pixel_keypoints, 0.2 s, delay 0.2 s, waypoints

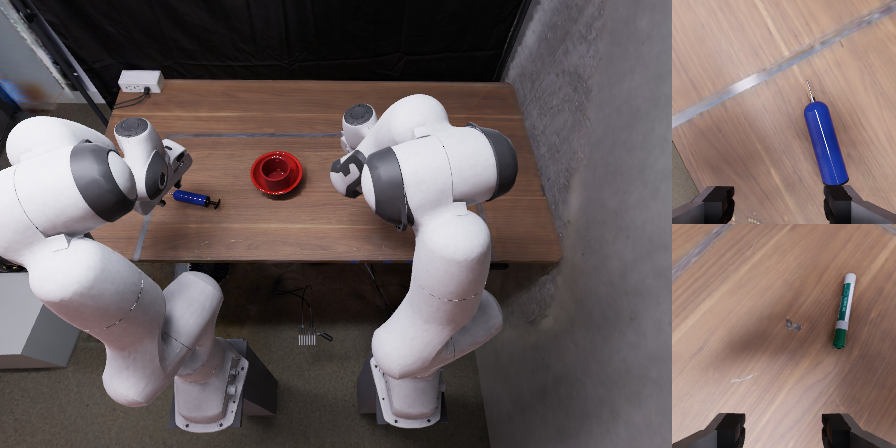R 99 -149 1196, 17 36 92, 62 68 -38, 44. L -463 -85 1137, -7 45 89, 48 -77 42, 53. Camera 1112, 2 -47 -88

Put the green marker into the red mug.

R550400501548417502562444498 L321418500344438502325471498
